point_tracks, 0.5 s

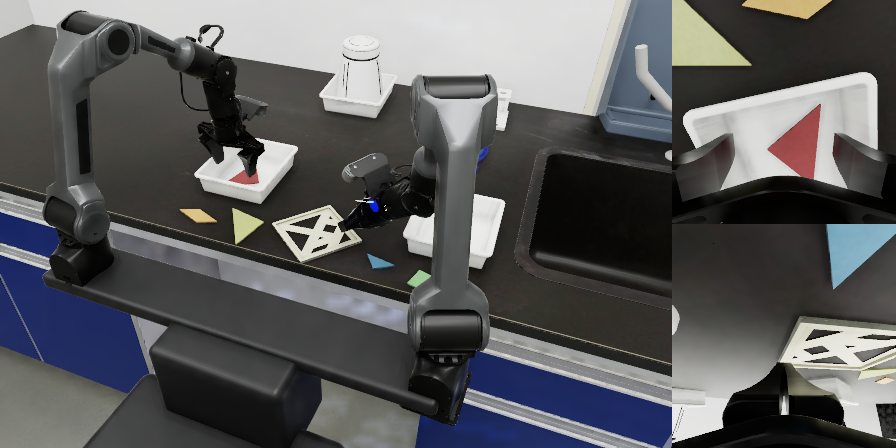R 44 -15 1125, -46 16 87, -79 39 -48, 0. L -215 -128 1220, 5 73 69, -83 -35 43, 83. Camera 730, 0 -78 -62
0: (391.6, 204.2, 1.020)
1: (362.3, 214.2, 1.130)
2: (354.5, 218.1, 1.121)
10: (224.6, 115.3, 1.138)
11: (216.8, 156.3, 1.243)
12: (253.4, 171.3, 1.198)

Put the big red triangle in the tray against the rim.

0: (391.6, 204.4, 1.020)
1: (362.3, 214.4, 1.130)
2: (354.5, 218.3, 1.121)
10: (236.7, 118.2, 1.178)
11: (225.4, 160.0, 1.277)
12: (262.0, 174.2, 1.233)
